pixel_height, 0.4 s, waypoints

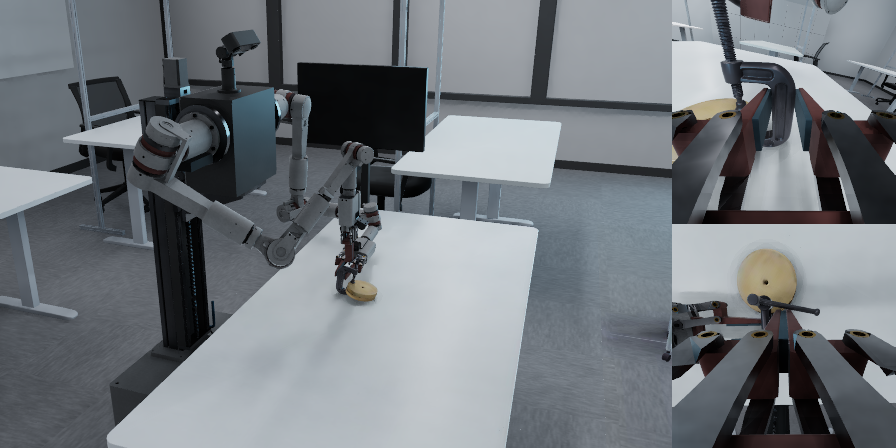R 39 731 1726, 1 100 -1, -34 0 -94, 0. L 19 801 1767, -36 12 -92, -92 -19 33, 22. Camera 865, 0 34 94, 100 0 0

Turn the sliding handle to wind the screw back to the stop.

R356260130500501500500 L342273063502500501478
